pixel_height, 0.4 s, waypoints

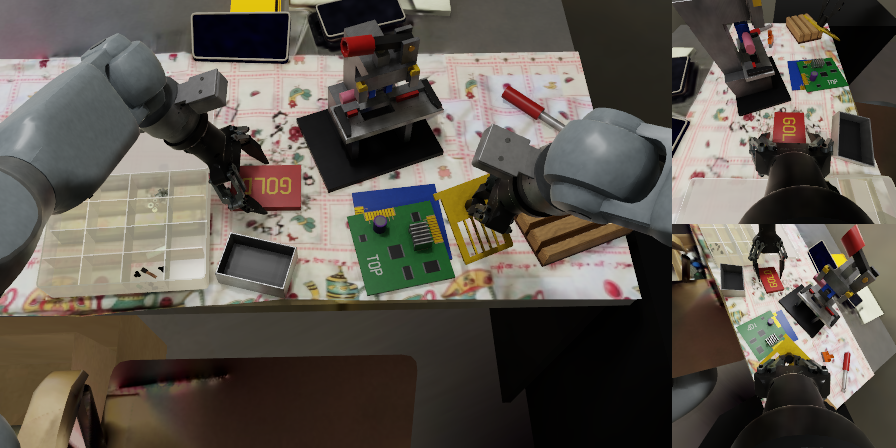R 186 772 444, -18 90 39, 40 -30 87, 20. L -108 867 528, 50 87 1, 2 0 -100, 90. Camera 876, 0 88 47, 100 0 0

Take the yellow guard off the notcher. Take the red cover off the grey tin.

R495238063470499486480 L266188009500500500501
